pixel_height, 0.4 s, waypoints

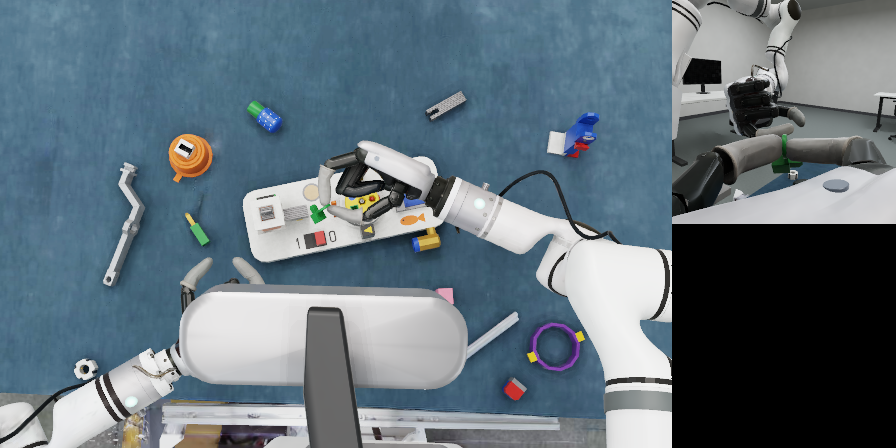R -12 849 152, -81 -21 -55, -56 -4 83, 1, tips 1 99 114, -16 104 146, -14 79 81, -30 80 71, -46 83 61. L -142 874 85, -4 30 95, 99 13 0, 25, tips 0 91 123, 20 116 146, 18 80 82, 34 81 71, 54 79 71. Camera 1120, 0 99 15, 100 0 0

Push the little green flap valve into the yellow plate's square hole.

R326208271500500500499t500500500l500500500 L258255251542490523505t500500500i500500500
